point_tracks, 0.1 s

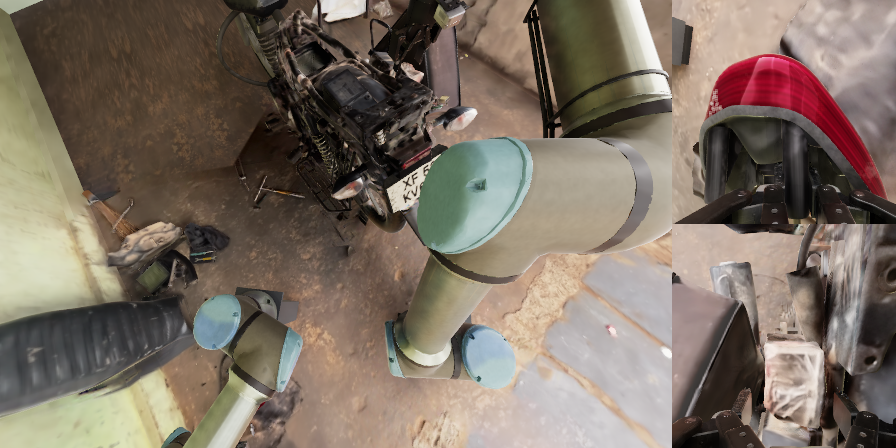R 195 -439 597, 0 26 97, -86 49 -13, 70. L -400 780 929, 1 -23 97, 13 96 23, 19. Camera 1220, -5 -33 -94
0: (424.1, 11.1, 0.482)
1: (420.4, 57.4, 0.603)
2: (393.6, 70.4, 0.592)
10: (228.3, 440.7, 0.812)
11: (243.1, 410.5, 0.933)
12: (241.0, 403.3, 0.924)

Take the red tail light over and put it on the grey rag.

0: (423.1, 15.2, 0.487)
1: (419.2, 60.4, 0.609)
2: (393.6, 72.8, 0.598)
10: (228.5, 440.5, 0.814)
11: (243.7, 412.3, 0.938)
12: (240.4, 401.1, 0.923)
